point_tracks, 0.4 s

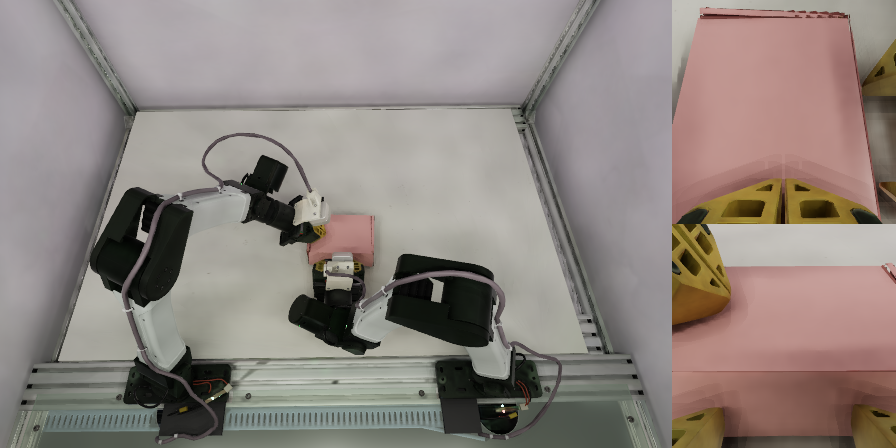R 7 91 896, 2 -68 74, 100 2 -1, 56. L -34 21 903, 76 34 55, -3 87 -50, 0. Camera 852, 0 -49 -87
0: (338.1, 308.2, 0.808)
1: (322.3, 263.8, 0.897)
2: (355.7, 264.4, 0.896)
10: (276.9, 214.7, 0.837)
11: (321.0, 237.1, 0.898)
12: (321.4, 229.4, 0.908)

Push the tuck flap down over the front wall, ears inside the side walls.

0: (338.9, 305.8, 0.815)
1: (323.1, 262.1, 0.904)
2: (356.5, 262.5, 0.903)
10: (276.8, 213.7, 0.833)
11: (320.8, 236.3, 0.895)
12: (321.2, 228.6, 0.905)
